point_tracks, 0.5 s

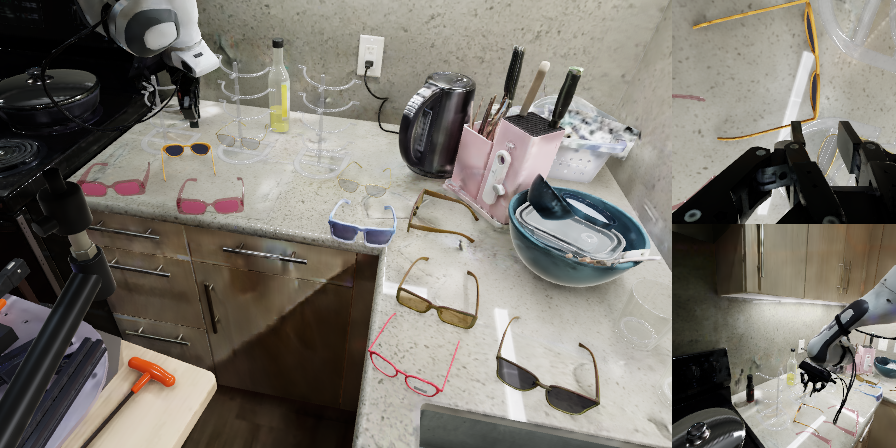R -352 -262 1074, -11 61 78, -8 -79 60, 30. Camera 613, 5 -78 -63
0: (187.3, 76.4, 0.980)
1: (193.7, 125.3, 1.059)
2: (196.1, 112.3, 1.090)

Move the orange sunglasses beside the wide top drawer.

0: (187.1, 78.7, 1.005)
1: (194.6, 127.6, 1.079)
2: (197.2, 115.6, 1.112)
